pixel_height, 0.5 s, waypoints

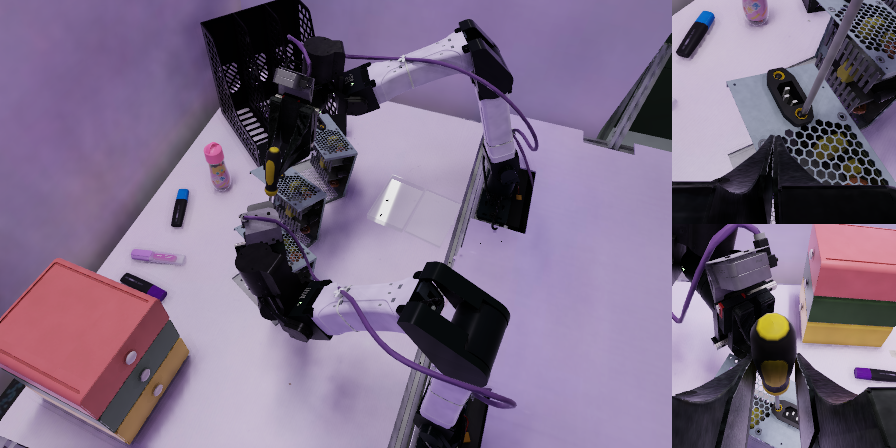R -107 633 611, -39 -4 -92, -92 -8 39, 26. L -145 773 543, -29 20 94, 96 0 29, 0. Camera 942, 0 80 60, 100 0 0

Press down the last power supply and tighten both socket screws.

R275177276496546484474 L259242169501501501501
